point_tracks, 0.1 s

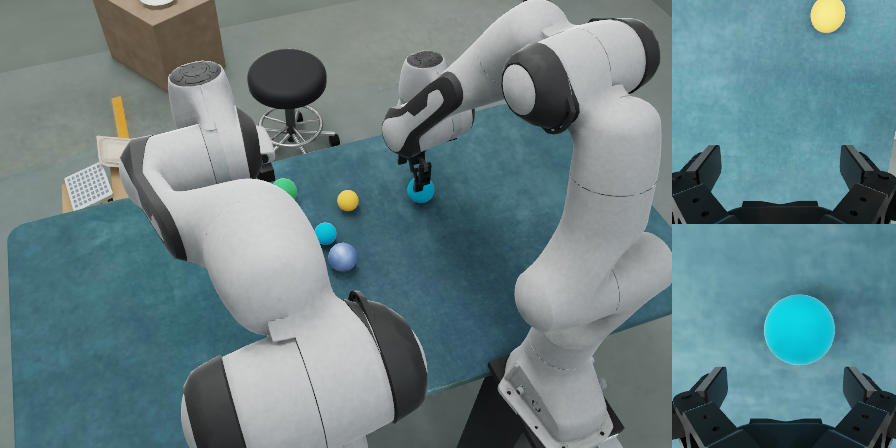R 171 -113 1493, 0 62 79, 33 74 -58, 85. L -178 2 1112, 2 62 79, 34 74 -59, 85. Camera 1180, 0 -62 -78
0: (414.7, 137.3, 1.399)
1: (401.1, 159.4, 1.524)
2: (419.2, 191.1, 1.463)
10: (220.8, 178.4, 1.017)
11: (239.9, 248.5, 1.081)
12: (224.9, 203.5, 1.142)

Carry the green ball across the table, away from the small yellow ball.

0: (387.1, 132.3, 1.383)
1: (375.7, 155.4, 1.508)
2: (392.9, 187.1, 1.446)
